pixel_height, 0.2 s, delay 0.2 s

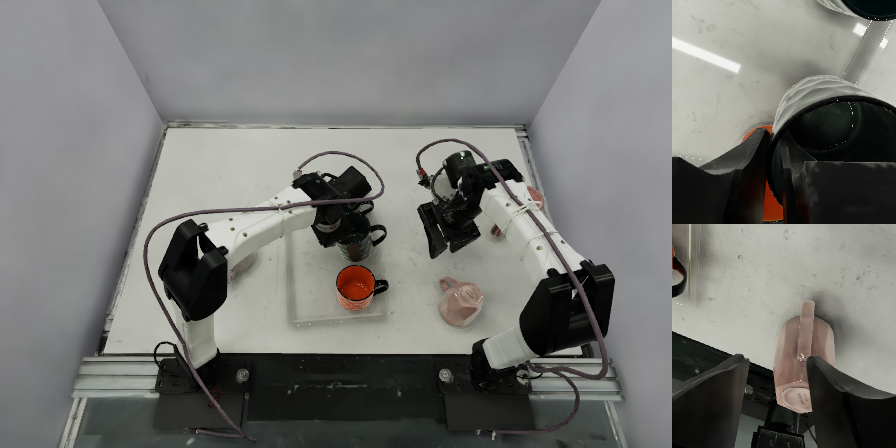R 230 801 417, -20 97 11, 91 15 38, 42. L -9 834 460, -3 92 38, 89 -15 44, 7. Camera 962, -1 86 51, 100 1 0

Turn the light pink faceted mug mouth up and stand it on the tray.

R454260148481497479499 L330236118510501521493
